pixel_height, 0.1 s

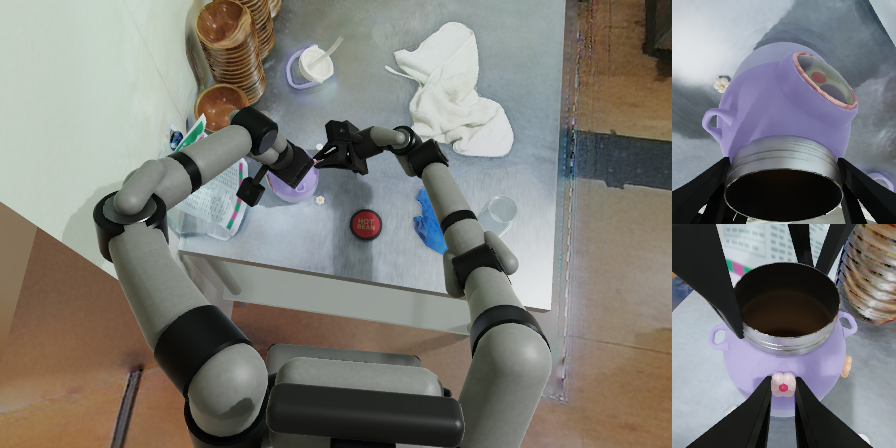R -25 1121 500, -87 47 -15, -17 -1 98, 14. L -86 1101 483, 15 97 19, -79 0 62, 66. Camera 1224, 1 95 31, 100 -1 0

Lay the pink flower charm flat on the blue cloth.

R324160111500500500486 L289166122500500499459
